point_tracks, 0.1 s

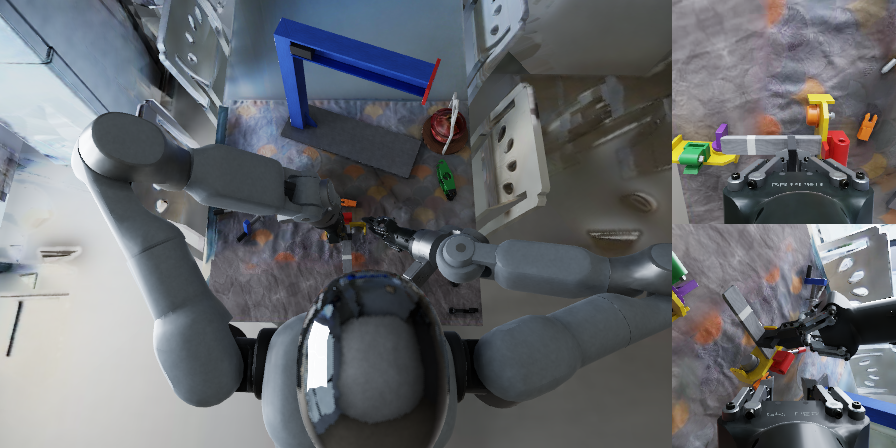R 79 2 1106, -58 -24 78, -52 -62 -58, 33. L 24 33 1161, 29 30 91, -4 -95 32, 10. Camera 1217, -1 -31 -95
0: (401.6, 237.3, 1.013)
1: (373.0, 231.2, 1.122)
2: (362.7, 218.0, 1.091)
10: (331.6, 222.8, 1.052)
11: (345.0, 231.2, 1.166)
12: (345.5, 242.2, 1.156)

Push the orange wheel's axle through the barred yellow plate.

0: (401.5, 237.3, 1.013)
1: (372.9, 231.2, 1.122)
2: (362.7, 218.1, 1.091)
10: (335.7, 224.2, 1.058)
11: (348.4, 234.2, 1.171)
12: (348.6, 241.5, 1.165)
